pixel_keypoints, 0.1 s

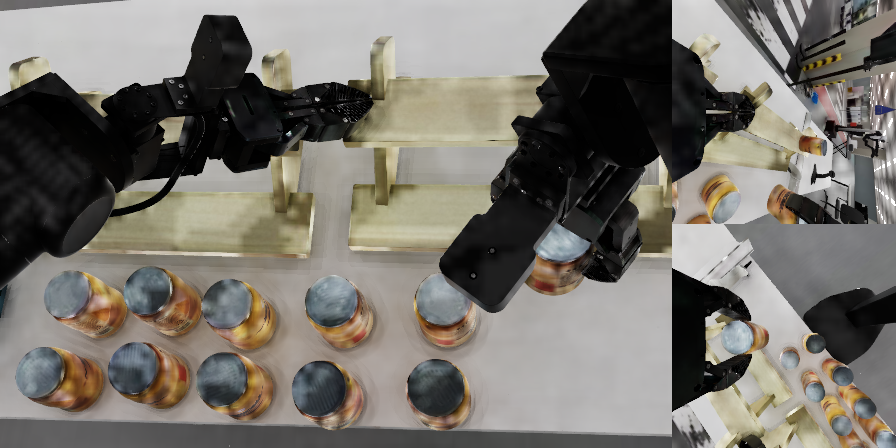R 197 15 675, 19 36 91, -74 -55 37, 64. L 22 -124 810, 85 -18 49, 40 83 -40, 0. Camera 853, -19 -35 -92

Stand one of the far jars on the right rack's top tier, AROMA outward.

R737414495762526501686474491 L419359510522353512515332512
